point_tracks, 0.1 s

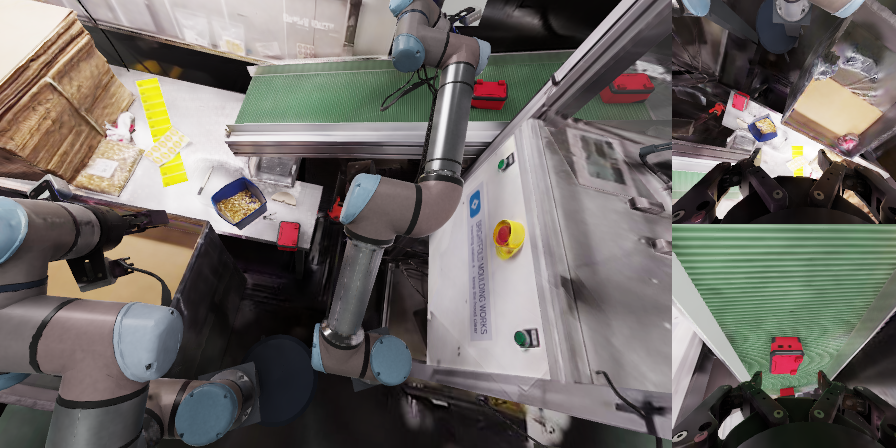R 404 -446 806, 80 28 53, 12 -94 32, 88. L -397 5 547, -17 -2 98, -95 26 -16, 88. Camera 980, 12 -41 -90
0: (449.1, 47.6, 0.742)
1: (473.4, 87.2, 0.788)
2: (471.9, 59.5, 0.823)
10: (97.1, 229.1, 0.429)
11: (109.1, 233.8, 0.539)
12: (166.4, 219.8, 0.556)

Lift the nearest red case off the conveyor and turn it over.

0: (449.9, 50.3, 0.751)
1: (473.6, 89.8, 0.796)
2: (472.9, 62.4, 0.831)
10: (97.4, 218.4, 0.425)
11: (116.1, 234.7, 0.537)
12: (169.7, 212.8, 0.550)
